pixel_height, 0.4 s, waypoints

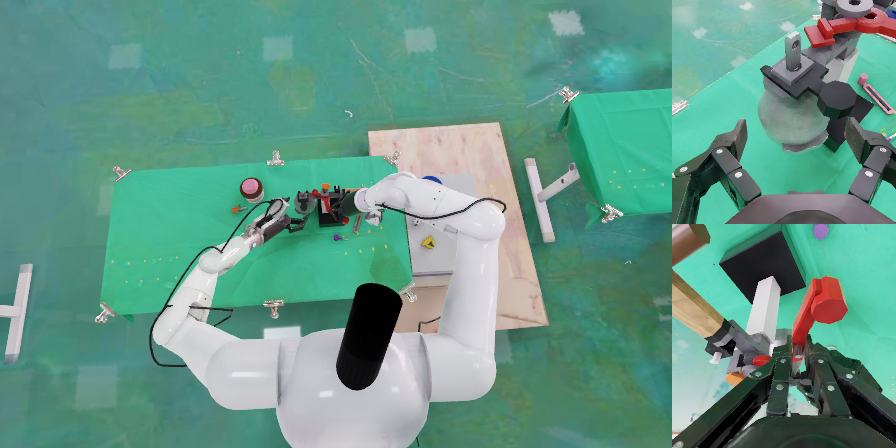R -7 1197 429, -40 90 19, -38 3 -93, 12. L -132 1260 466, 53 55 64, 76 2 -65, 93. Camera 1415, 0 95 30, 100 0 0

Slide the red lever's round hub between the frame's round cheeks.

R330210218499520501488 L299207155500500500499
